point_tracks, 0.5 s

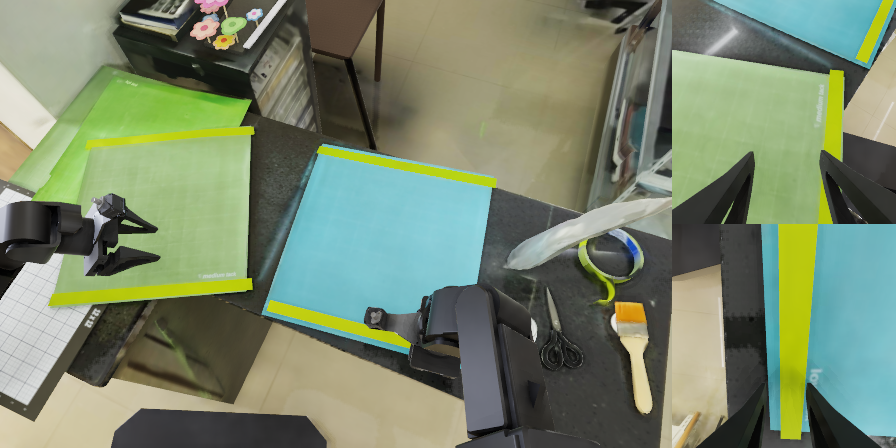R 145 194 678, 2 46 89, 26 -86 44, 30. L -304 32 710, 71 14 69, 25 86 -44, 50. Camera 721, -5 -44 -90
0: (444.5, 329.5, 0.572)
1: (426.0, 364.0, 0.667)
2: (431.2, 332.4, 0.689)
10: (67.4, 234.7, 0.627)
11: (152.3, 262.7, 0.695)
12: (149.4, 225.2, 0.725)

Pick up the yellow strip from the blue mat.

0: (449.3, 326.4, 0.565)
1: (431.6, 360.8, 0.662)
2: (437.2, 328.3, 0.683)
10: (68.9, 233.3, 0.625)
11: (154.1, 261.8, 0.691)
12: (151.4, 223.8, 0.722)
